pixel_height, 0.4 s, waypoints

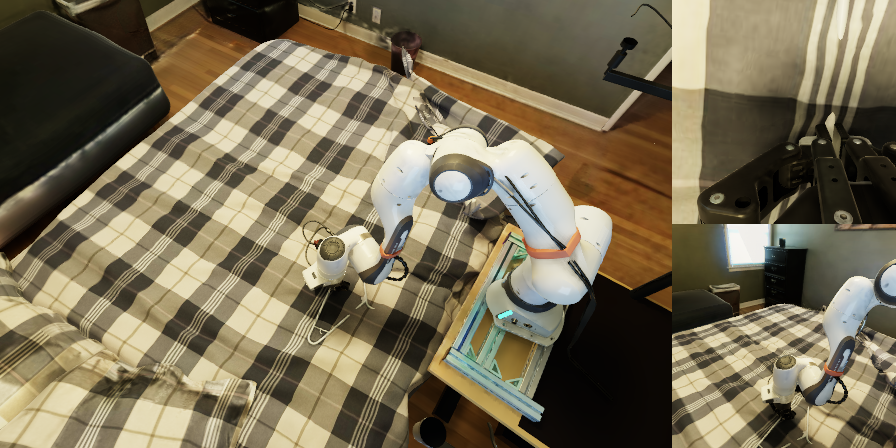R -18 1197 442, -2 100 5, 94 3 -33, 8. Camera 1203, 0 86 51, 100 0 0

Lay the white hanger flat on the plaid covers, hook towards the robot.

R331288007500500500528
